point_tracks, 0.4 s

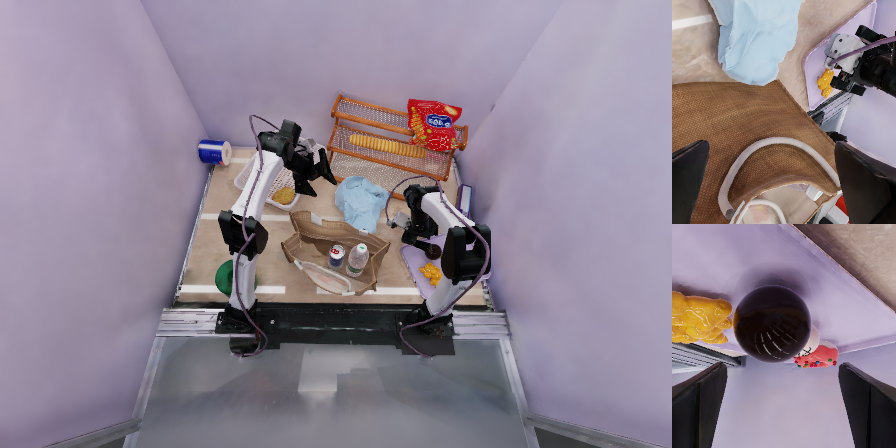R 351 66 980, 27 58 77, 44 -79 43, 77. L -43 -125 882, 63 25 74, 77 -34 -54, 85. Camera 967, 5 -45 -89
0: (430.6, 223.0, 0.887)
1: (426.7, 252.7, 0.959)
2: (434.1, 231.3, 1.001)
10: (296.8, 172.5, 0.794)
11: (335.3, 179.7, 0.854)
12: (311.9, 193.0, 0.911)

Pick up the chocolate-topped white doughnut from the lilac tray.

0: (450.7, 223.9, 0.833)
1: (436.1, 252.6, 0.916)
2: (444.8, 229.3, 0.958)
